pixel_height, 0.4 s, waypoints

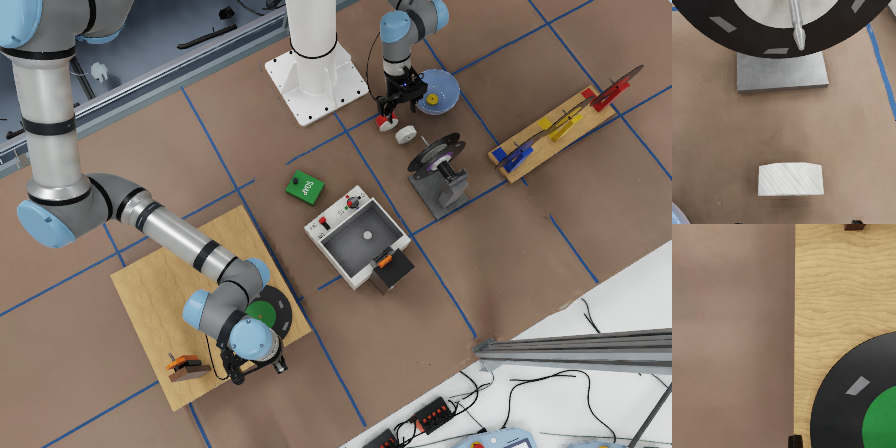R -160 1298 10, 2 100 -2, -50 3 86, 0. L 197 1357 700, 17 92 -35, -90 0 -44, 75. Camera 1445, 0 97 26, 100 0 0

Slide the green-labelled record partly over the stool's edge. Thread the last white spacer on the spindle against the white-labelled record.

R277350113500500500500 L405133034500500500501
